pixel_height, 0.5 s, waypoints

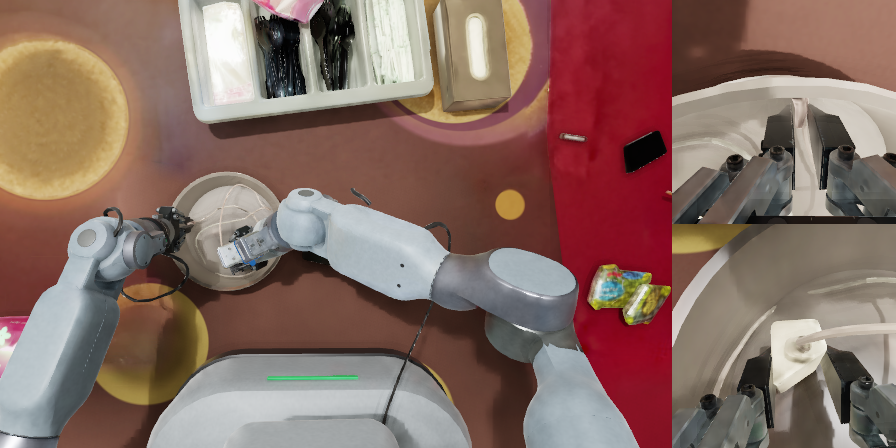R -192 899 -63, -59 76 -27, -43 -1 90, 29. L -280 904 17, 12 98 15, 0 -15 99, 10. Camera 926, 5 100 2, 100 -5 0

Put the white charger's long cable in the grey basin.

R229259027500501500515 L191222023500500500512
